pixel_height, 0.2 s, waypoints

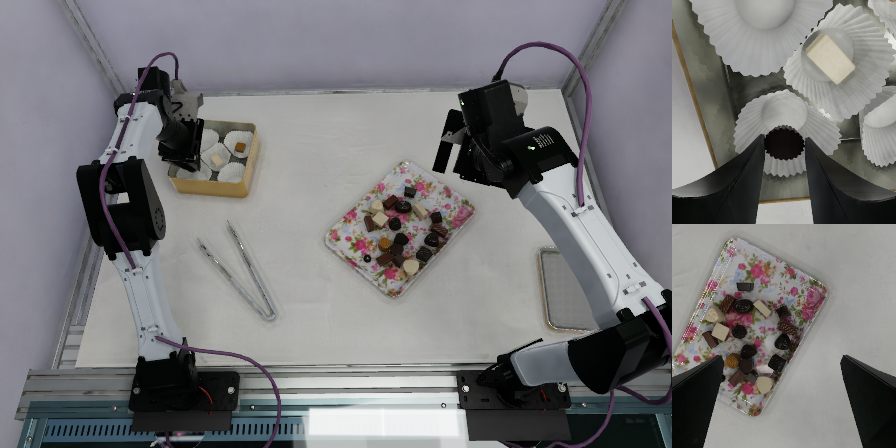R 215 690 498, 9 72 68, 96 10 -24, 87. L -351 889 660, 11 93 35, 98 -5 -17, 28. Camera 948, -2 87 49, 100 2 0

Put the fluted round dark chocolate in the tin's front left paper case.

R469166258500500500500 L195172031494500499494
